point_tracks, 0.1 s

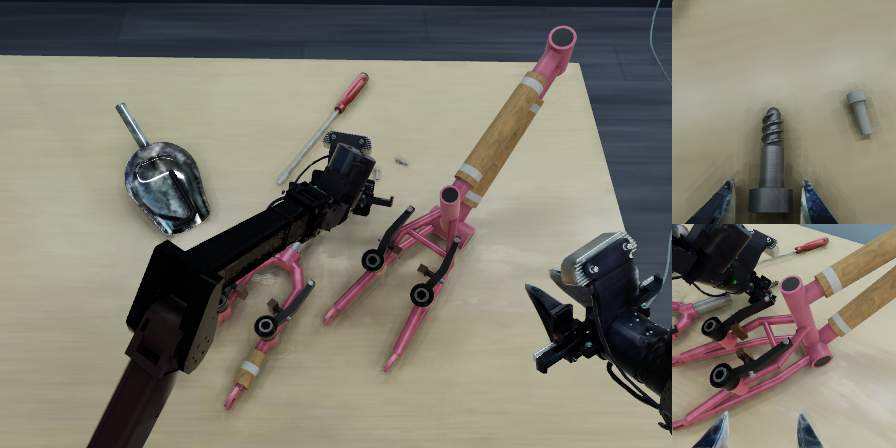R 242 71 654, -47 -42 78, 86 -44 28, 35. L 16 -64 1004, 13 -22 97, 98 18 -9, 34. Camera 849, 0 -50 -86
0: (638.4, 346.8, 0.560)
1: (528.3, 297.1, 0.646)
2: (564.2, 274.8, 0.661)
10: (336.7, 200.1, 0.888)
11: (360.2, 190.3, 1.002)
12: (330.2, 184.9, 1.007)

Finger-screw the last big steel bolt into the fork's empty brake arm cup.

0: (638.4, 347.0, 0.560)
1: (528.5, 297.1, 0.647)
2: (564.1, 275.0, 0.662)
10: (337.1, 200.7, 0.889)
11: (351.9, 188.8, 1.003)
12: (340.8, 186.6, 1.005)
